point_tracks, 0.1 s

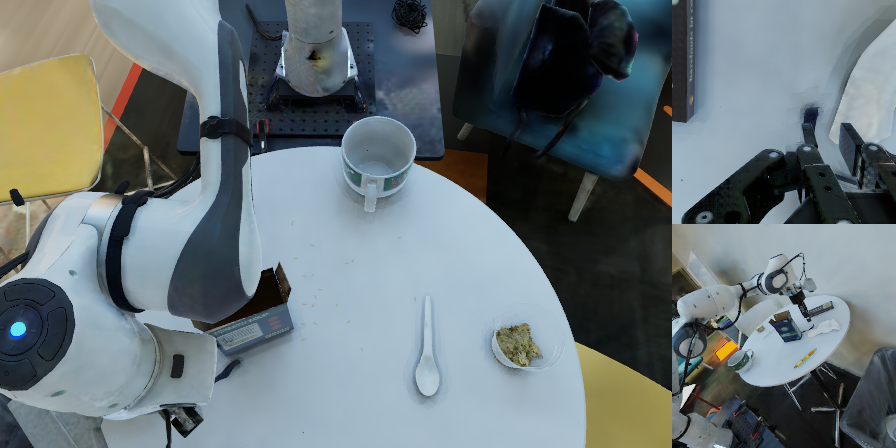R -202 218 625, 0 45 89, -70 -64 32, 24. Camera 725, 0 -45 -89
0: (146.3, 378.2, 0.517)
1: (189.1, 406.2, 0.618)
2: (169.0, 380.6, 0.632)

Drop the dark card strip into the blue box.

0: (159.5, 386.3, 0.546)
1: (198.2, 411.8, 0.646)
2: (177.8, 388.0, 0.659)
